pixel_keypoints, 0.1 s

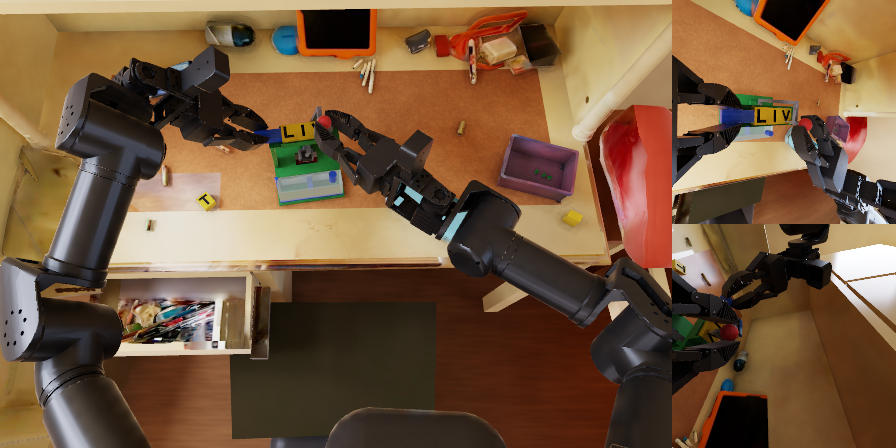R -19 -171 867, -76 -62 21, 65 -66 37, 24. L -136 -159 897, 67 15 73, 14 93 -33, 20. Camera 974, 0 -33 -94

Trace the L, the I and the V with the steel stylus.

R545406502487352510494341501 L366335500425374504424359497
